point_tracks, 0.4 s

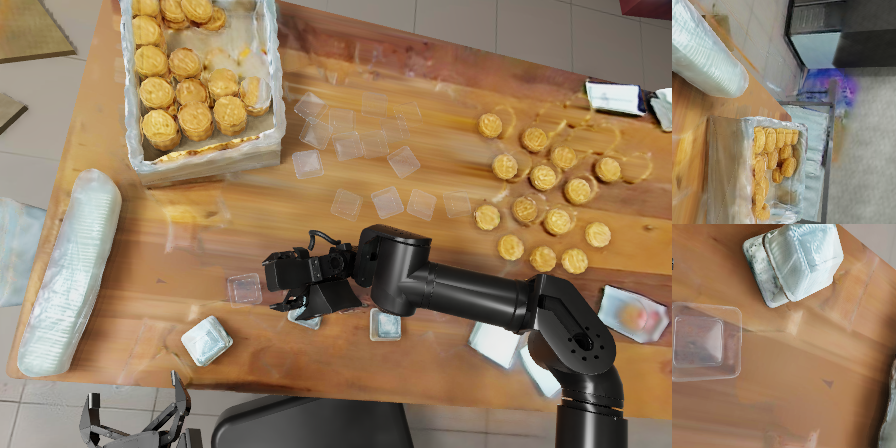R -130 122 852, -75 26 61, -20 -97 16, 77. L -303 224 638, -27 -88 39, 96 -20 21, 105. Camera 948, 19 -20 -96
0: (314.1, 273.6, 0.780)
1: (275.2, 309.0, 0.845)
2: (266.6, 261.0, 0.860)
10: (141.1, 461.5, 0.592)
11: (177.0, 362.5, 0.652)
12: (89.1, 385.1, 0.625)

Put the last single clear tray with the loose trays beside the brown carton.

0: (299.9, 276.8, 0.803)
1: (263.2, 311.5, 0.867)
2: (254.9, 264.3, 0.884)
